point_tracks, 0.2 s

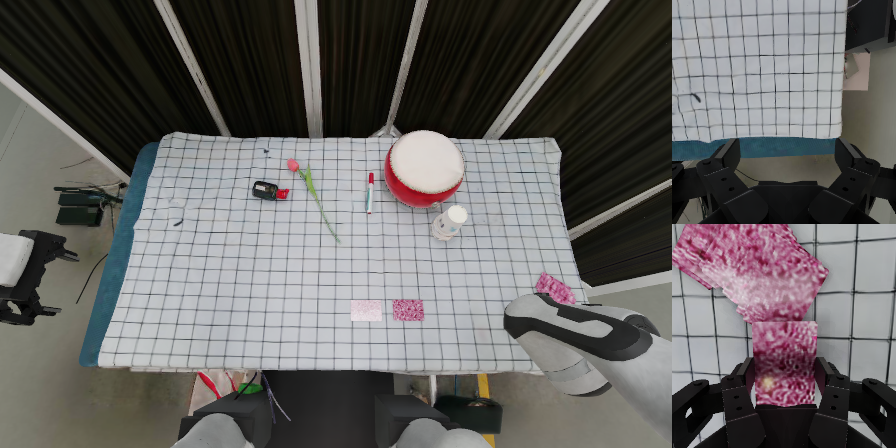R 502 249 797, 5 22 97, -2 98 -22, 52. L -491 108 546, 0 37 93, -4 93 -37, 85. Camera 877, 2 -37 -93
0: (556.6, 323.5, 0.680)
1: (525.1, 304.6, 0.805)
2: (528.3, 333.4, 0.789)
10: (-6.0, 267.7, 0.435)
11: (52.0, 314.0, 0.527)
12: (73.9, 255.7, 0.566)

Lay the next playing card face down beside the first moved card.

0: (551.0, 322.9, 0.678)
1: (519.9, 305.9, 0.802)
2: (523.4, 330.7, 0.789)
